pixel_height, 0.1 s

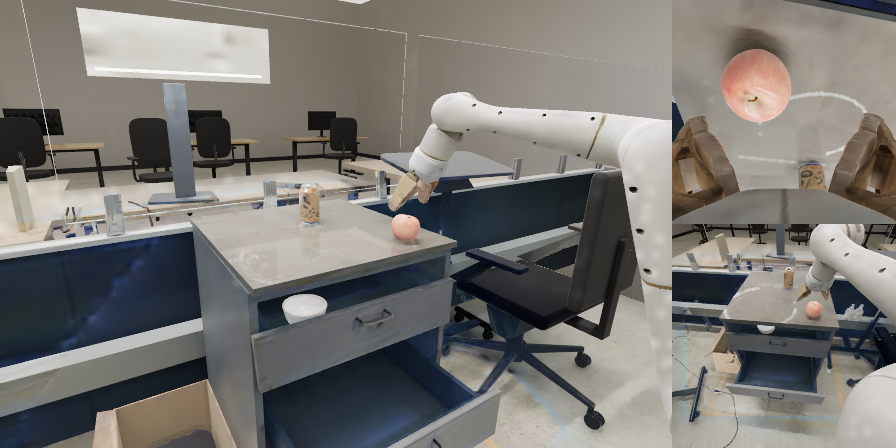R 193 237 985, -29 90 32, -75 0 -66, 117. Camera 350, 0 28 96, 100 -1 0

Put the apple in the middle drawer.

R411205110500500500501
